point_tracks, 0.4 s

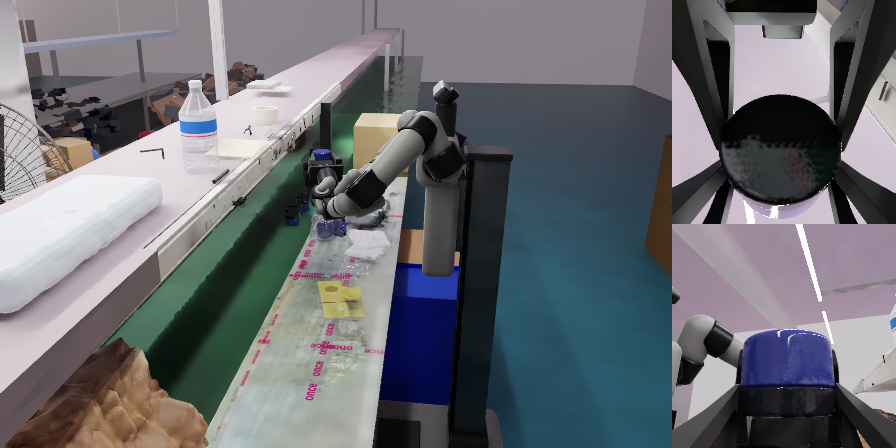R -46 -194 1911, 12 -42 -90, -98 6 -16, 57. L -43 -212 1888, -15 -70 69, -99 6 -16, 56. Camera 834, 0 -94 -34
0: (317.9, 181.2, 2.019)
1: (333.6, 162.3, 1.918)
2: (309.6, 163.3, 1.905)
10: (327.8, 181.3, 1.805)
11: (310.2, 156.8, 1.882)
12: (334.3, 155.8, 1.894)

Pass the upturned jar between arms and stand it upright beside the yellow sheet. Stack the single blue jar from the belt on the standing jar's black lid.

0: (317.8, 182.3, 2.025)
1: (336.4, 163.3, 1.926)
2: (306.3, 164.6, 1.910)
10: (328.0, 181.7, 1.805)
11: (312.2, 157.1, 1.883)
12: (332.8, 156.2, 1.893)
